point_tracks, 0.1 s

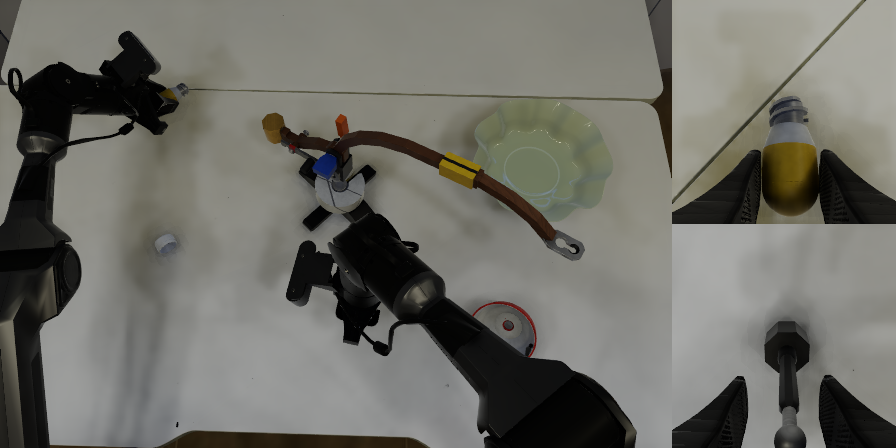R 33 109 807, 1 39 92, 23 -90 37, 35. L -285 -209 957, 41 -15 90, 65 74 -17, 28. Camera 863, 0 -38 -93
0: (363.0, 276.0, 0.696)
1: (355.5, 320.7, 0.797)
2: (363.9, 283.7, 0.817)
10: (109.2, 95.1, 0.849)
11: (173.2, 108.7, 0.953)
12: (155.9, 88.5, 0.961)

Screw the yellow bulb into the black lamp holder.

0: (362.5, 276.1, 0.698)
1: (354.7, 320.4, 0.798)
2: (363.2, 283.0, 0.819)
10: (109.2, 95.1, 0.849)
11: (172.5, 107.9, 0.953)
12: (156.6, 89.3, 0.961)
